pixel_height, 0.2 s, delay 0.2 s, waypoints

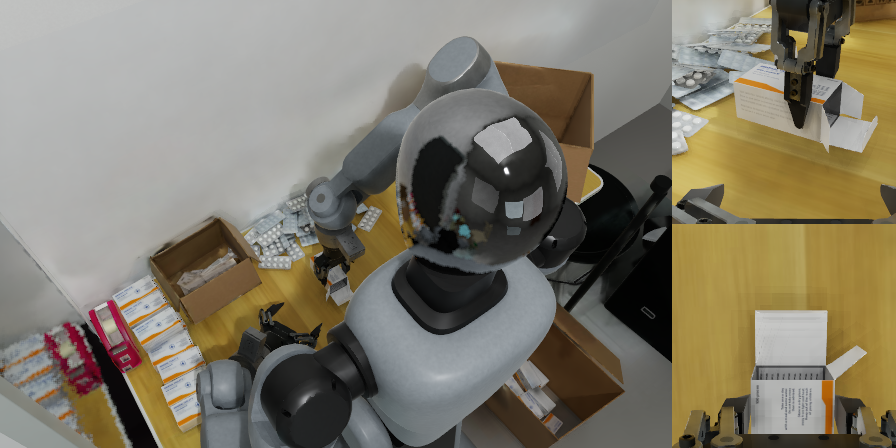R -5 1161 674, 0 100 0, -85 0 -53, 52. L -76 1152 580, 44 47 77, 87 1 -50, 102. Camera 1216, 0 81 59, 100 0 0

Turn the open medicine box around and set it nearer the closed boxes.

R334278057500424500495 L309308066492511504500
